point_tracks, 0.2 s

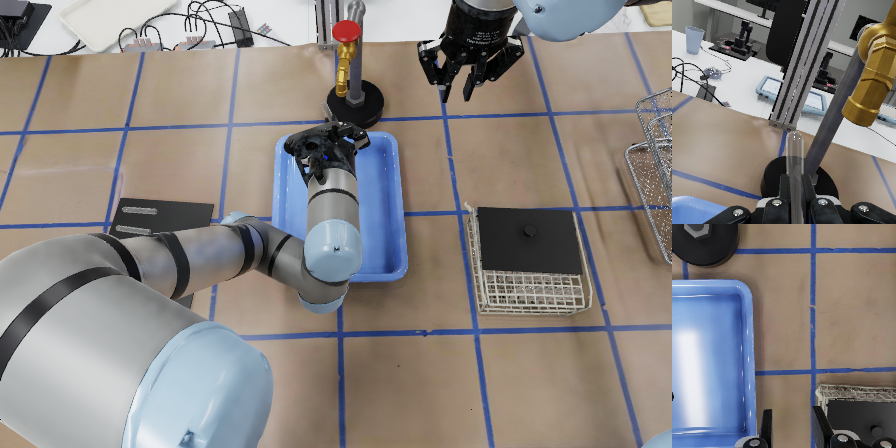R 176 -194 633, 3 41 91, 100 -4 -2, 30. L -8 -181 779, -1 -73 69, 93 -26 -26, 11. Camera 806, -3 -41 -91
0: (478.2, 23.7, 0.523)
1: (439.2, 92.6, 0.633)
2: (473.3, 91.0, 0.632)
10: (332.3, 166.0, 0.697)
11: (339.7, 121.0, 0.775)
12: (324.0, 126.4, 0.783)

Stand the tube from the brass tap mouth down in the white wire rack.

0: (476.4, 22.3, 0.523)
1: (437.7, 91.5, 0.633)
2: (472.0, 89.9, 0.632)
10: (346.0, 160.5, 0.707)
11: (348.9, 116.5, 0.785)
12: (338.6, 119.9, 0.790)
